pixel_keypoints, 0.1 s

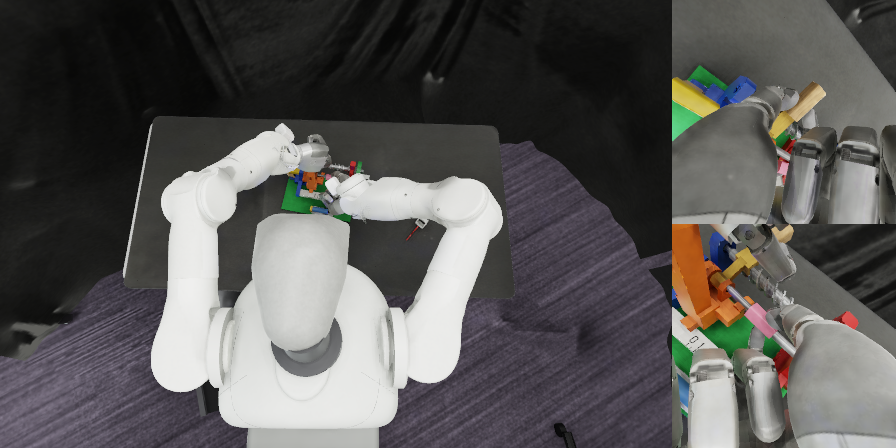R -10 -142 1255, -45 -70 56, 18 -69 -70, 11, tips -35 -89 192, -34 -106 192, -17 -77 100, 3 -78 93, 23 -84 83. L -54 -221 1259, 14 -47 87, 98 18 -6, 12, tips -41 84 194, -40 105 194, -20 75 101, 1 77 96, 18 80 85. Camera 1240, 1 -30 -95

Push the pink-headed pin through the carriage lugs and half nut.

R516471500498436498499429504t500501501i500500500 L475414500486395500479394500t500500500i500500500r500500500l500500500
